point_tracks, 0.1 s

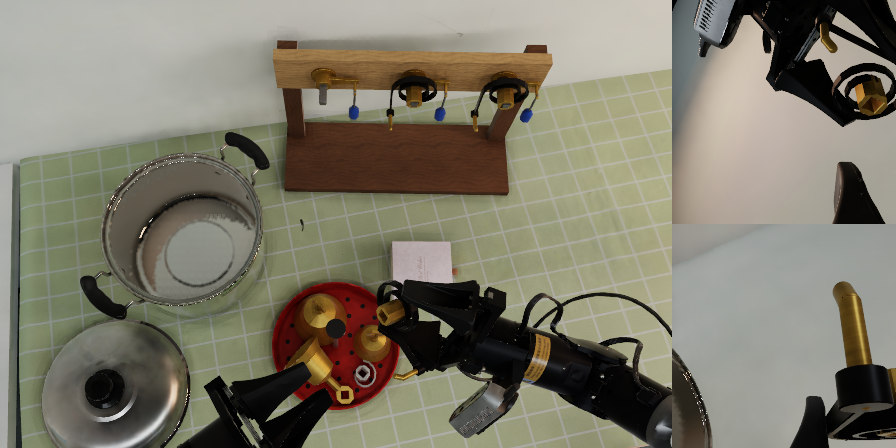R 68 88 671, -94 -34 -9, 29 -59 -76, 61. L -26 157 623, 80 -55 23, -52 -46 71, 33. Camera 987, 0 -34 -94
0: (509.6, 348.8, 0.682)
1: (388.7, 329.1, 0.702)
2: (417.6, 290.5, 0.641)
10: (200.6, 471.0, 0.595)
11: (294.8, 372.7, 0.641)
12: (322.2, 408.4, 0.604)

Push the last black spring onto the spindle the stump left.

0: (503.7, 348.9, 0.671)
1: (385.7, 329.1, 0.678)
2: (396.1, 316.2, 0.643)
10: (200.6, 471.0, 0.595)
11: (294.6, 372.6, 0.642)
12: (322.2, 408.5, 0.604)
